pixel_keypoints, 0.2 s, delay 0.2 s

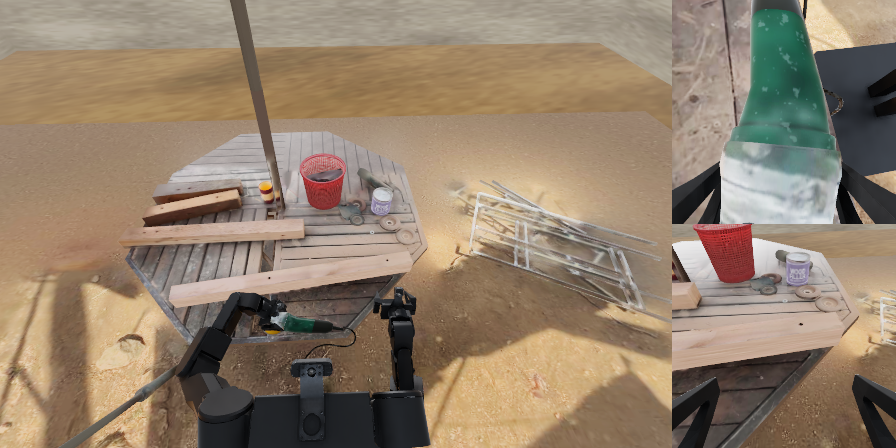R 202 257 1062, -2 -47 88, 100 -1 2, 99. L -222 407 1214, 63 58 52, -13 73 -67, 70. Camera 1243, 0 -64 -77

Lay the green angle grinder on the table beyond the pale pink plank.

R562641500541605500570604500 L424612439447639456450621431
